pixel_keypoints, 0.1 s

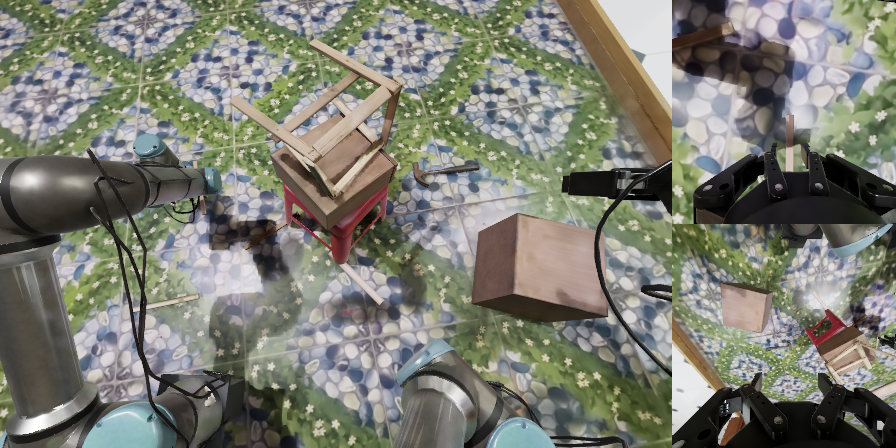R 354 -54 415, 2 -13 99, -100 -1 2, 88. L -506 -103 1124, 1 35 93, -95 29 -10, 43. Camera 1056, -1 -36 -93

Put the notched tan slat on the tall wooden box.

L349437513357464512371458511
